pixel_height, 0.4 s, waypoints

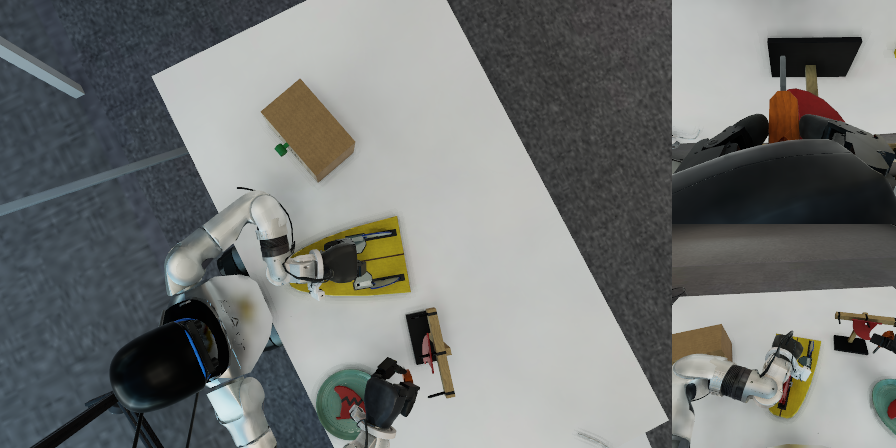R 154 897 -303, 63 76 12, -19 0 98, 23, tips -23 66 121, -23 104 122, -53 48 55. L 12 984 -47, -3 100 0, 98 3 -19, 38, tips 26 58 122, 30 113 119, 58 47 55. Camera 1049, 0 100 4, 100 0 0

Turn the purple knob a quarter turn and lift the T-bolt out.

R413391150502499498477i500500500m500500500 L342262069500501497498t500500500i500500500
